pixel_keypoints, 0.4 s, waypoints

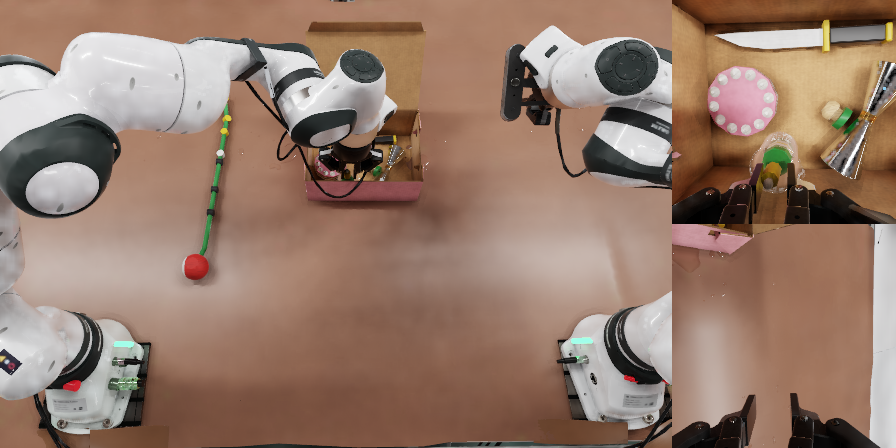R 381 -264 937, 2 -20 98, 1 -98 -20, 33. L 28 -113 1054, -3 36 93, 100 3 2, 24. Camera 1020, -1 -37 -93

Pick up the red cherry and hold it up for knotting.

R717294500690320499692283501 L514379478522421481500420482
